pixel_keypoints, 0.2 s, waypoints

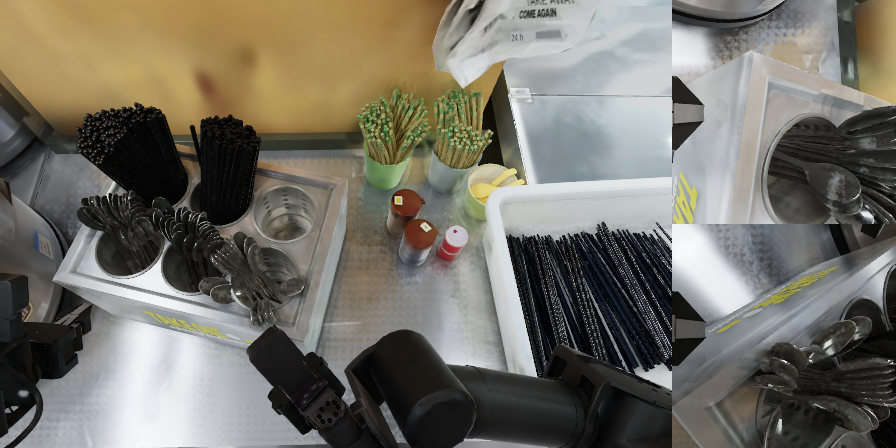R -83 203 658, -48 -11 87, 71 -64 31, 0. L -386 140 691, 6 -28 96, 100 8 -4, 0. Camera 864, 0 -43 -90

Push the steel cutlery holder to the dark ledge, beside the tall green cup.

R482747509441701508451687508 L199689507259626505247624505
